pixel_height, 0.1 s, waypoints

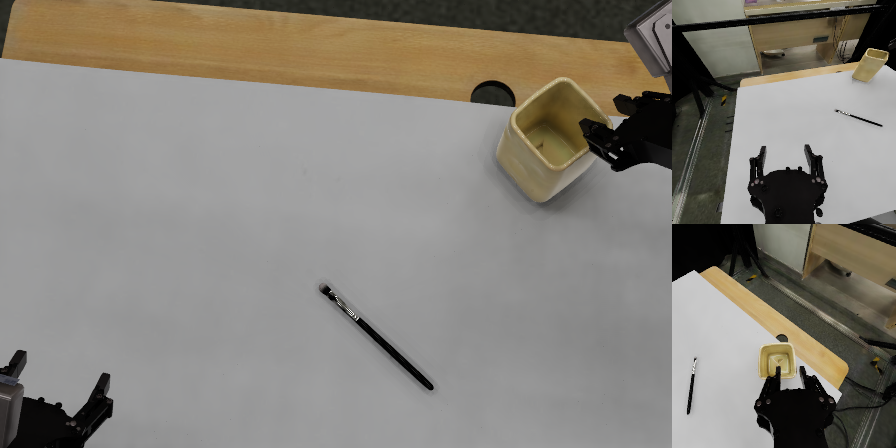R 256 945 382, -37 76 53, 81 0 58, 34. L -246 960 141, 20 57 80, 97 3 -26, 70. Camera 1087, 0 96 28, 100 0 0

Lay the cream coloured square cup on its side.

R612107128495492497500
